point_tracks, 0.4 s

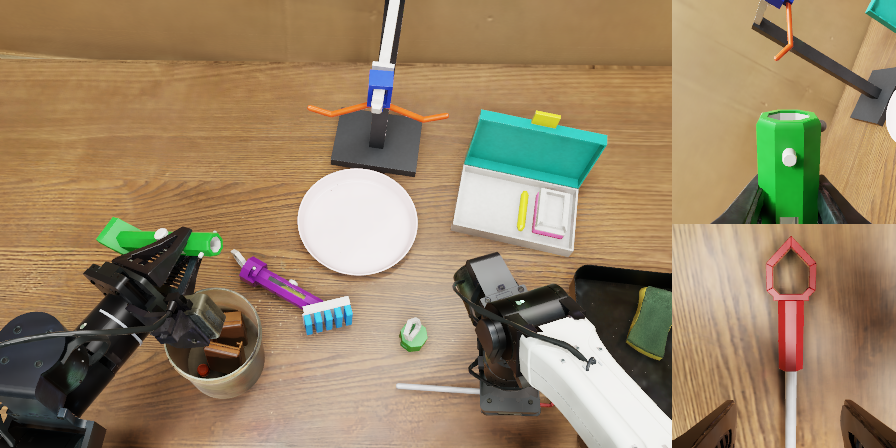R 218 206 802, 18 44 88, -7 90 -43, 52. L -157 23 652, 53 -73 44, 39 67 64, 24. Camera 867, 1 -46 -89
0: (510.3, 359.9, 0.696)
1: (502.8, 355.3, 0.817)
2: (505.6, 411.3, 0.786)
10: (108.5, 337.5, 0.599)
11: (198.1, 258.6, 0.666)
12: (175.5, 231.6, 0.638)

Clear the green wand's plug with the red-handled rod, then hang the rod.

0: (510.6, 364.3, 0.722)
1: (502.7, 361.0, 0.843)
2: (505.7, 415.3, 0.811)
10: (108.5, 337.4, 0.599)
11: (192.2, 251.5, 0.658)
12: (181.9, 239.2, 0.645)
